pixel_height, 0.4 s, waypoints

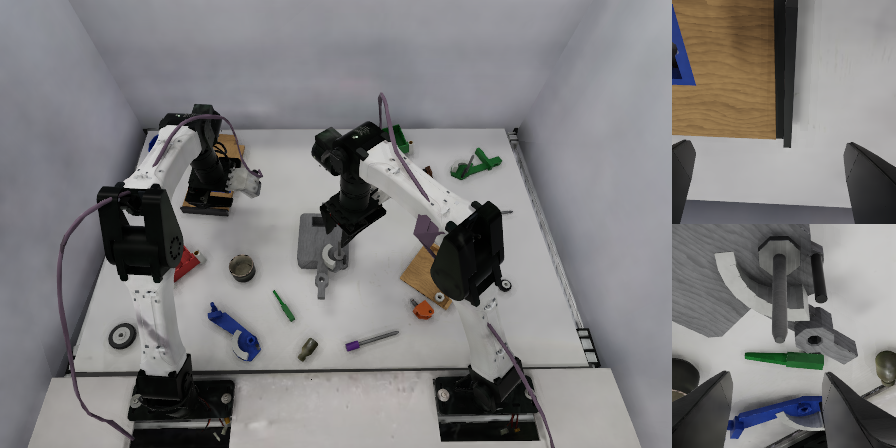R 14 708 412, 0 100 -2, 62 -1 -79, 44. L -310 764 559, -1 100 10, -8 10 -99, 74. Camera 852, 1 85 53, 100 -1 0

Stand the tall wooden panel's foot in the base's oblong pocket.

R339235144500500500501 L210201068494501498500
